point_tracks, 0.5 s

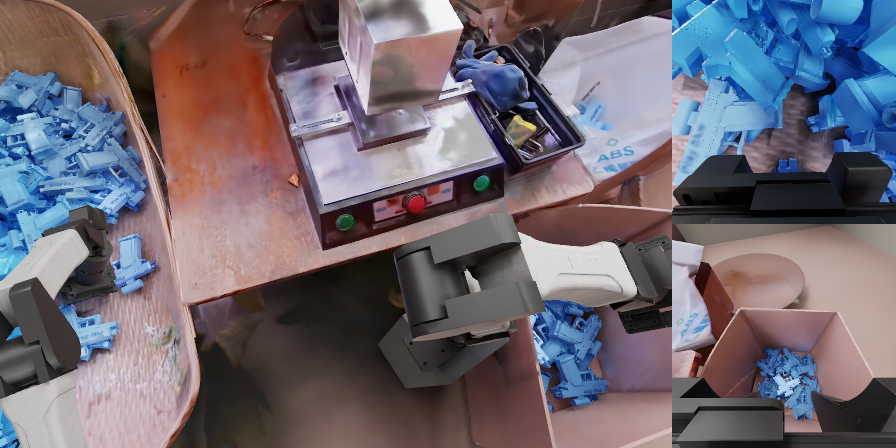R 490 120 655, 74 17 65, 15 90 -40, 74. L -539 145 893, -57 55 62, -51 -82 26, 38. Camera 1186, 1 -40 -91
0: (605.6, 291.4, 0.576)
1: (613.4, 268.6, 0.673)
2: (638.3, 323.0, 0.636)
10: (113.2, 261.5, 0.819)
11: (98.0, 275.9, 0.901)
12: (106.8, 297.7, 0.885)

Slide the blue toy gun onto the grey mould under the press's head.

0: (589.1, 261.0, 0.589)
1: (584.3, 226.7, 0.692)
2: (622.9, 271.2, 0.661)
10: (111.0, 260.8, 0.811)
11: (99.2, 282.8, 0.888)
12: (102.2, 290.3, 0.883)
